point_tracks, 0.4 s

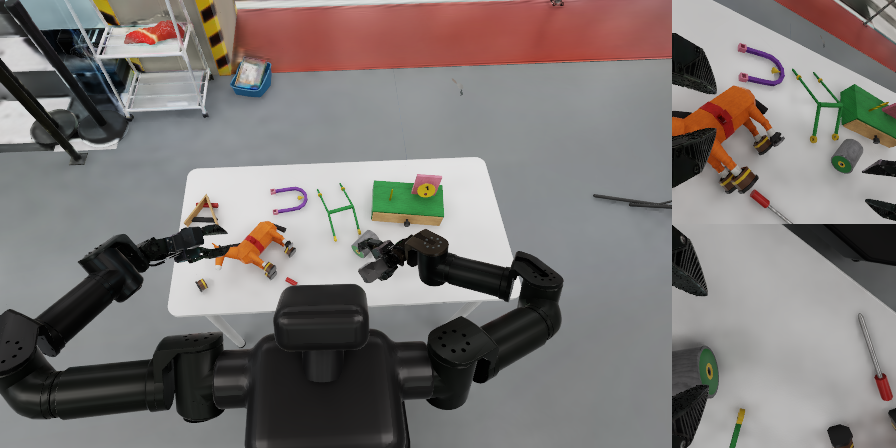R 100 127 1306, -38 22 90, -53 -85 -1, 80. L -328 47 1166, 55 -9 83, 28 96 -9, 33. Camera 1280, 0 -47 -88
0: (383.7, 256.9, 1.199)
1: (373.9, 274.9, 1.307)
2: (358.0, 249.5, 1.305)
10: (191.2, 244.9, 1.066)
11: (228.1, 248.3, 1.163)
12: (223.5, 231.1, 1.168)

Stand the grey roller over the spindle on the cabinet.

0: (386.9, 245.4, 1.218)
1: (377.2, 264.5, 1.325)
2: (359.8, 240.7, 1.321)
10: (191.2, 244.9, 1.066)
11: (228.1, 248.4, 1.163)
12: (223.4, 231.0, 1.168)
